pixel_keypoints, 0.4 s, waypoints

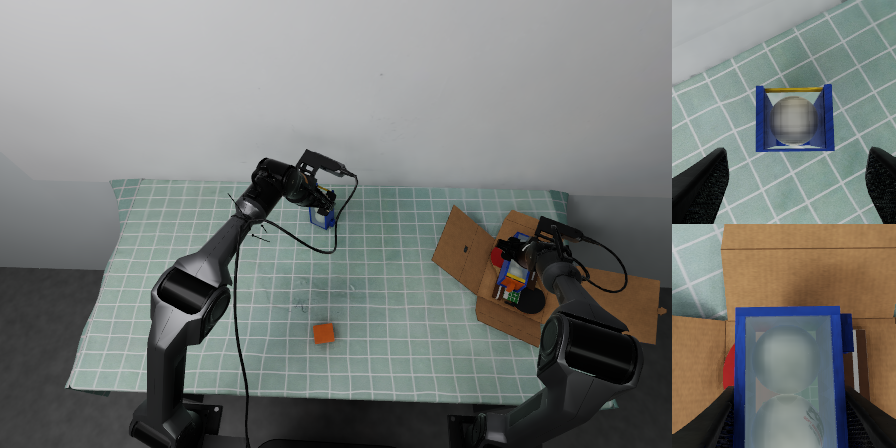R 447 74 912, 22 6 97, 89 39 -22, 52. L -52 -65 901, 23 5 97, 88 42 -23, 78. Camera 911, 0 -50 -87

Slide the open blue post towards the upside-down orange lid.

R699546501677541496690549507 L462449500497473499460446501
